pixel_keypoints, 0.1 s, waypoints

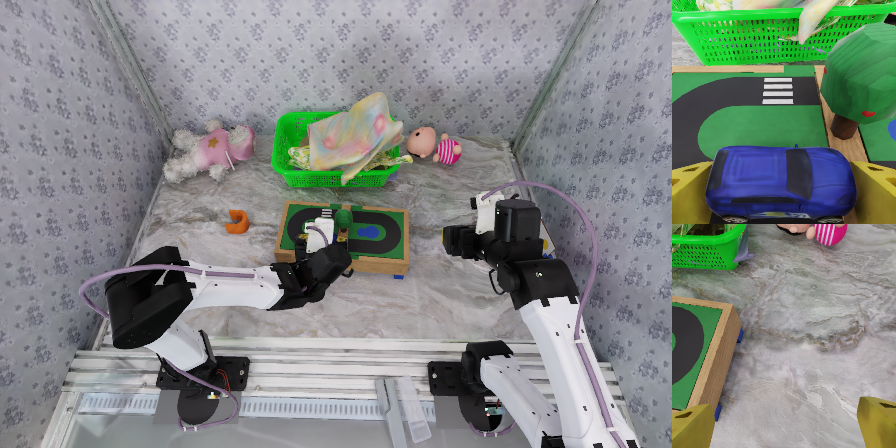R 280 14 765, -6 -28 96, 100 -8 4, 70. L -30 37 882, 10 -51 86, 99 8 -7, 67. Camera 869, -1 -56 -83

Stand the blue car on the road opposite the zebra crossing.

R658539500611512500650507500 L480569510497526511479523508
